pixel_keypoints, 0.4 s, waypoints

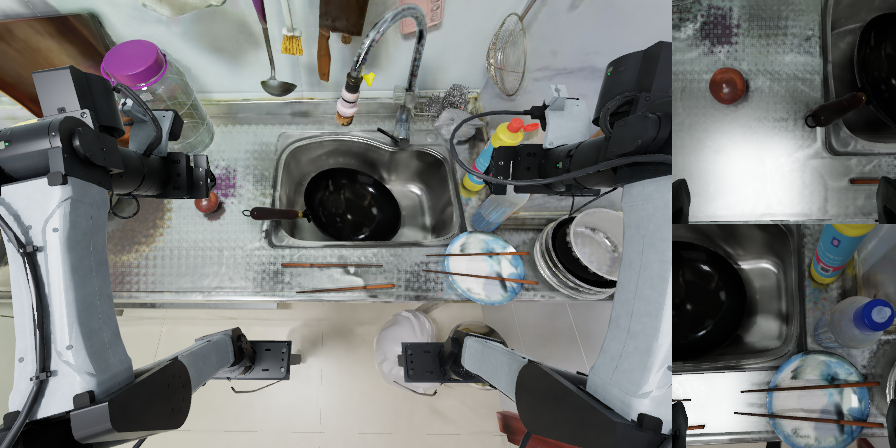R 297 -77 469, 3 -7 100, 100 2 -3, 98. L -265 -76 506, 2 -7 100, 100 0 -2, 91. Camera 709, -2 -42 -91

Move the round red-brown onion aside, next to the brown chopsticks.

L329426822380438763332452745
